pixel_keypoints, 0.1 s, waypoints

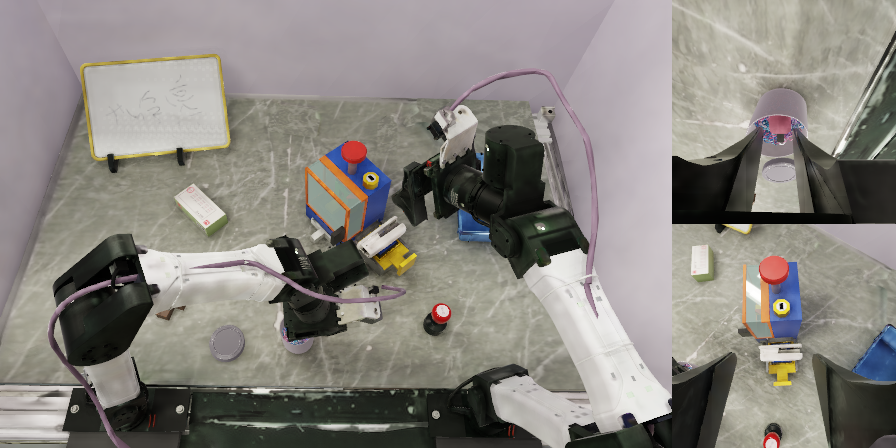R 128 -65 802, -56 -41 72, 80 -50 34, 76. L -58 184 916, 16 48 86, 11 86 -50, 29. Camera 938, 4 -52 -86

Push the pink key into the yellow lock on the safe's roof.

R639484502557461499604416502 L454623516469676515467641512
